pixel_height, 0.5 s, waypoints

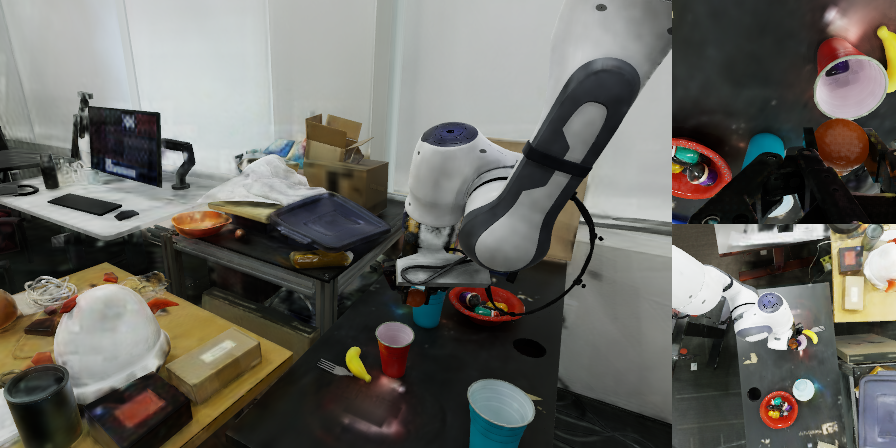R 153 392 656, 1 93 36, -100 0 3, 36. Camera 588, 0 35 94, 100 -1 0

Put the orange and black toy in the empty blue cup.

R431259184461500500464
